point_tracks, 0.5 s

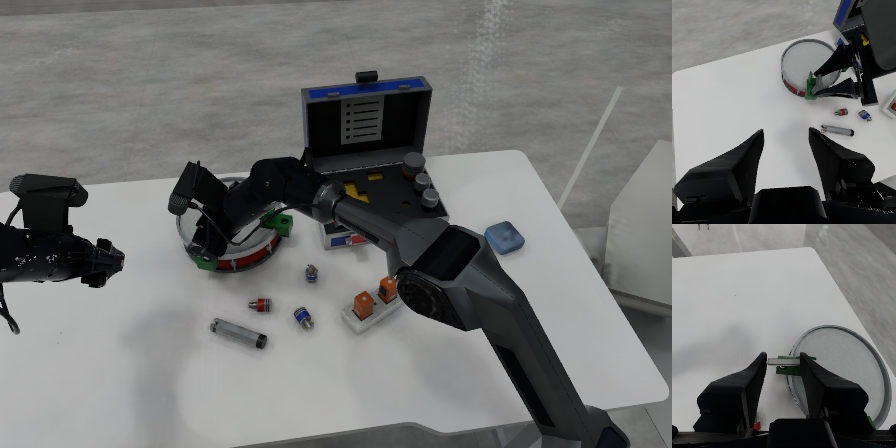R -224 19 764, -68 38 63, 15 -76 63, 40. L -330 47 634, 5 9 99, 99 10 -6, 57. Camera 723, 2 -65 -76
0: (240.3, 206.1, 0.689)
1: (193.8, 249.9, 0.745)
2: (206.0, 221.6, 0.783)
10: (33.5, 256.4, 0.515)
11: (122.1, 261.5, 0.632)
12: (68.5, 255.7, 0.637)

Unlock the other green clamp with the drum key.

0: (237.5, 191.4, 0.666)
1: (193.7, 227.2, 0.735)
2: (197.9, 217.6, 0.748)
10: (33.7, 256.3, 0.515)
11: (122.4, 261.4, 0.632)
12: (68.5, 255.6, 0.637)
